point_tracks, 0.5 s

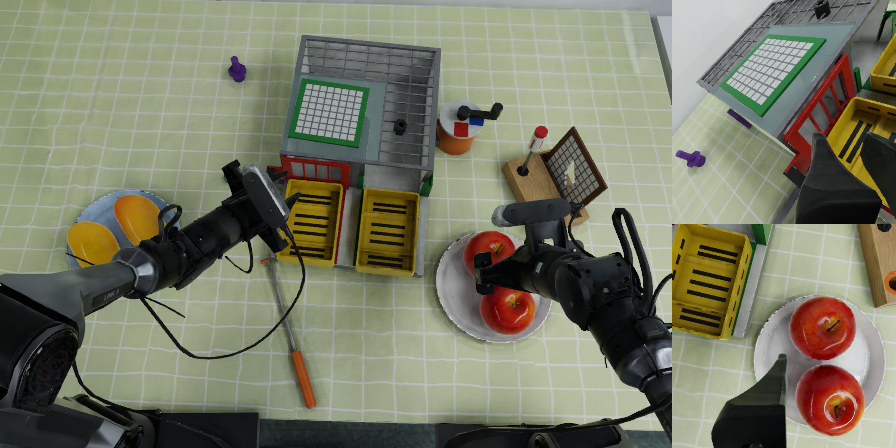R 250 54 758, -4 -4 100, 99 -12 4, 94. L -76 -56 828, 57 -46 68, 50 85 15, 30. Camera 850, 0 -38 -92
0: (552.1, 273.1, 0.638)
1: (474.2, 267.5, 0.755)
2: (554.1, 257.1, 0.760)
10: (231.6, 223.1, 0.746)
11: (294.9, 201.4, 0.832)
12: (278.0, 173.1, 0.824)

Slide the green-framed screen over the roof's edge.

0: (530.0, 226.5, 0.640)
1: (460.0, 221.1, 0.760)
2: (542.1, 217.0, 0.758)
10: (217.0, 217.8, 0.753)
11: (279.9, 191.2, 0.837)
12: (264.9, 162.4, 0.820)
